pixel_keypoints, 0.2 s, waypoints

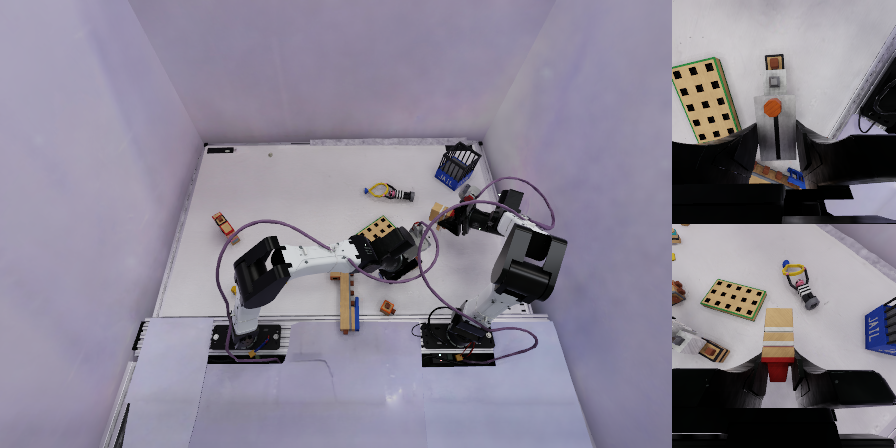R 348 -17 1001, -77 -27 58, 57 -70 43, 31. L 178 132 936, 58 14 80, 45 76 -46, 50. Camera 953, -2 -51 -86

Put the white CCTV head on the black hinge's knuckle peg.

R645507500605496507608489493 L537561516556567531550557509
